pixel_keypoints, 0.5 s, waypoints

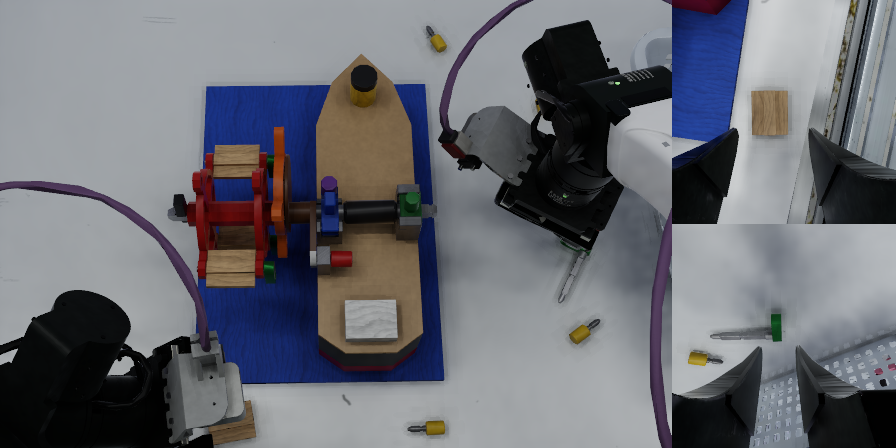R 242 3 874, -1 29 96, 47 -84 26, 28. L -118 180 787, 74 13 66, 18 91 -38, 55. Camera 860, 1 -37 -93

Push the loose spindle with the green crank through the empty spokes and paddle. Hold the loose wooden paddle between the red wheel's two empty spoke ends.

R774447500726537499747472500 L260795516384851514373727515
